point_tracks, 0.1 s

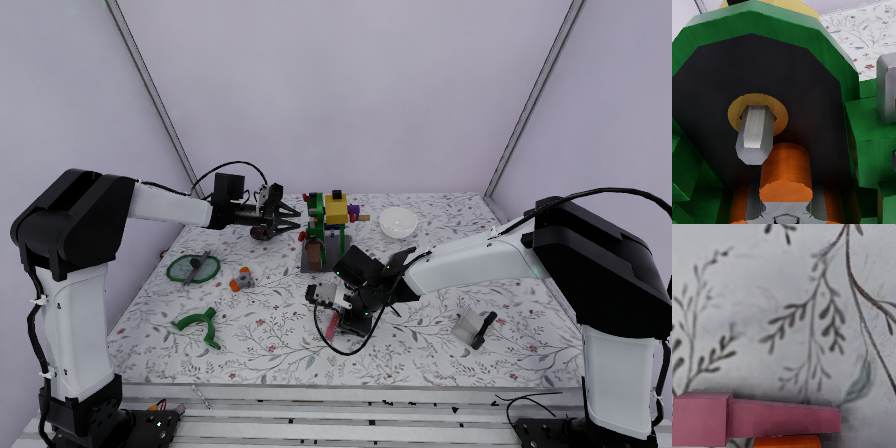R 18 233 609, -39 60 70, 20 -68 70, 53. L -107 -11 681, 97 10 23, 5 82 -57, 36. Camera 598, -2 -74 -67
0: (367.2, 301.0, 0.526)
1: (340.7, 335.3, 0.584)
2: (346.2, 306.6, 0.635)
10: (250.0, 215.1, 0.654)
11: (295.9, 228.6, 0.665)
12: (296.7, 211.8, 0.697)

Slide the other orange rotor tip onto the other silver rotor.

0: (367.4, 300.8, 0.524)
1: (340.8, 335.0, 0.583)
2: (346.4, 305.8, 0.634)
10: (250.0, 215.0, 0.654)
11: (295.9, 228.3, 0.666)
12: (296.7, 211.8, 0.697)
